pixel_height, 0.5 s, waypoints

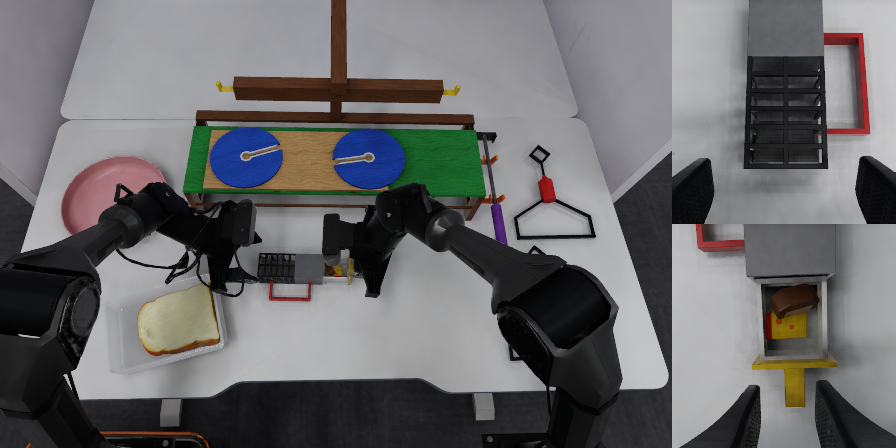R 57 793 318, -22 98 -2, 3 2 100, 29. L -138 788 326, 53 85 -1, -1 0 -100, 71. Camera 849, 2 89 45, 100 -2 0

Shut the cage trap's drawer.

R361263062502499504499 L252259061500500500501
